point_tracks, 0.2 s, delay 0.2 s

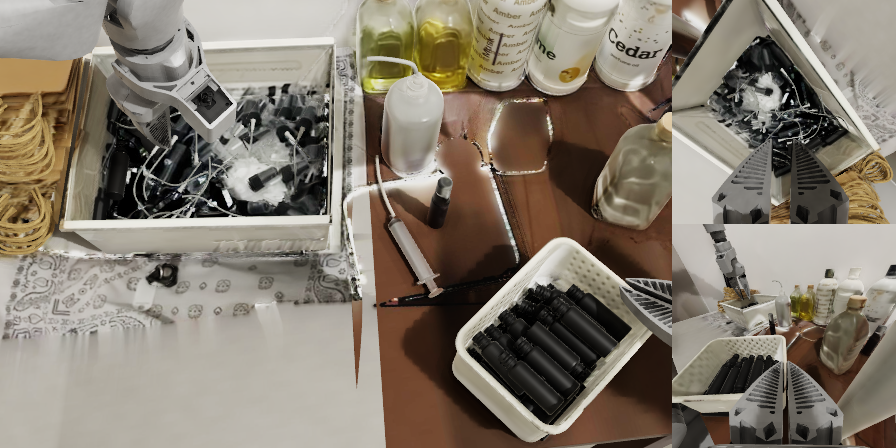R 327 75 846, -60 -32 73, 73 -58 35, 5. L -193 -116 931, -9 25 96, -68 69 -25, 32. Camera 894, 0 -44 -90
0: (742.6, 339.5, 0.758)
1: (627.7, 299.8, 0.842)
2: (641.1, 285.9, 0.850)
10: (164.0, 85.2, 0.816)
11: (160.5, 141.9, 0.925)
12: (191.9, 113.2, 0.938)

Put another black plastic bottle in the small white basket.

0: (741.8, 341.2, 0.759)
1: (627.9, 300.9, 0.843)
2: (639.4, 289.0, 0.851)
10: (133.4, 76.1, 0.848)
11: (129.9, 133.8, 0.955)
12: (162.1, 105.7, 0.970)
